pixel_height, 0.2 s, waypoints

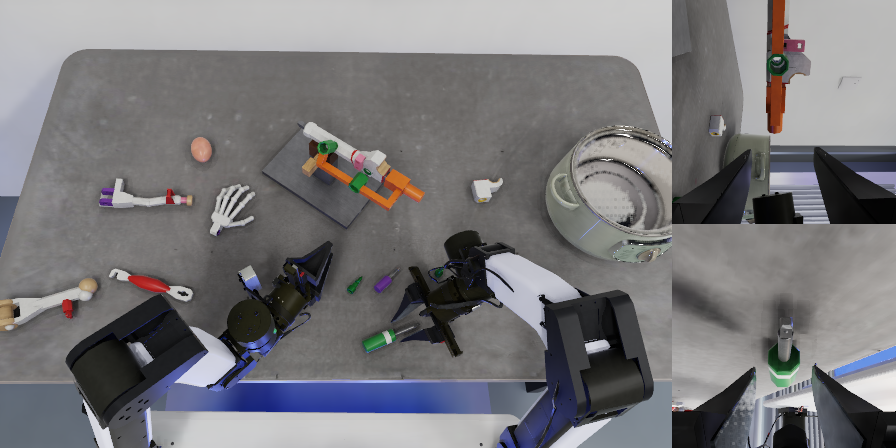R 134 896 218, -65 71 -26, 38 1 -93, 33. L 1 783 318, 61 -2 79, -4 -100 1, 38. Camera 928, 2 90 43, 100 -2 0

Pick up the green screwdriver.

R396332025499501501501 L327253145500500500501
